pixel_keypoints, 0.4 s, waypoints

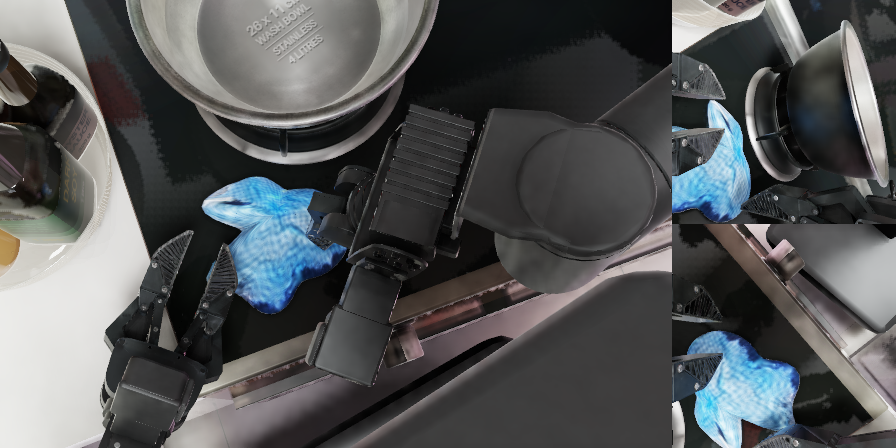R 4 14 773, -17 16 97, -93 -36 -10, 30. L -120 26 761, 23 -80 56, 92 36 14, 29. Camera 797, 0 -21 -98

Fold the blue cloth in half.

R528492508526537507480510508 L327721508395558507349531508
